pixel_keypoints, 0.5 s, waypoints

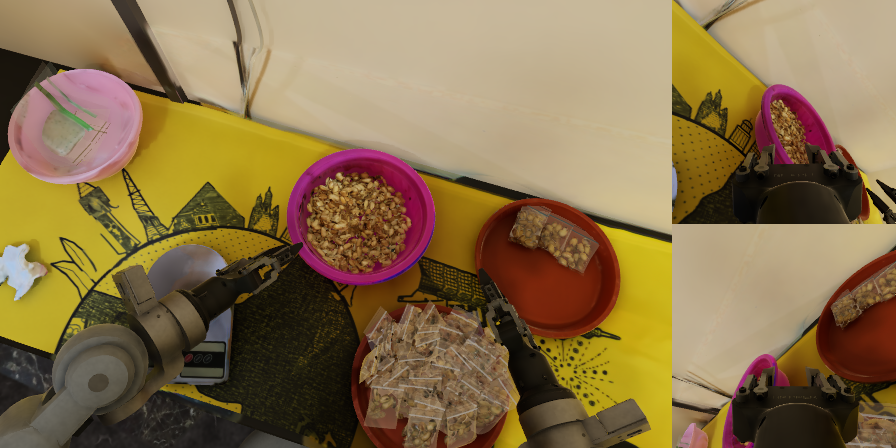R 228 85 642, -14 -73 67, 56 50 66, 44. L -74 36 671, 64 -44 63, 66 -12 -75, 43. Camera 757, 1 -33 -95

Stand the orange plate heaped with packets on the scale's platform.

R748899408700778437711802433 L427689462507638464478626471
